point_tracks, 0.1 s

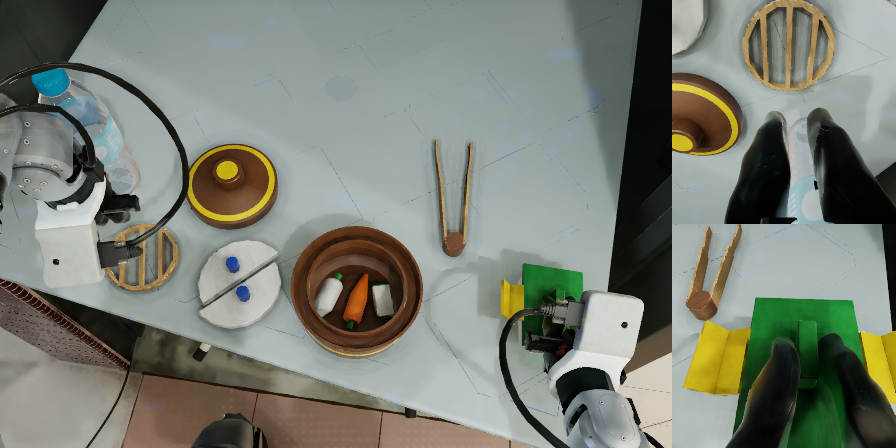R 238 89 639, 9 -58 81, 99 16 1, 10. L -239 -7 634, -1 29 96, -99 11 -5, 11. Camera 681, 0 -44 -90
0: (587.5, 399.7, 0.542)
1: (545.2, 305.6, 0.639)
2: (572.8, 309.9, 0.639)
10: (62.5, 176.3, 0.520)
11: (95.9, 219.2, 0.634)
12: (125.2, 216.1, 0.635)

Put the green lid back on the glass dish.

0: (592.8, 399.7, 0.531)
1: (553.1, 305.0, 0.628)
2: (571.8, 307.9, 0.628)
10: (62.7, 176.3, 0.520)
11: (96.3, 219.3, 0.634)
12: (124.9, 216.3, 0.635)
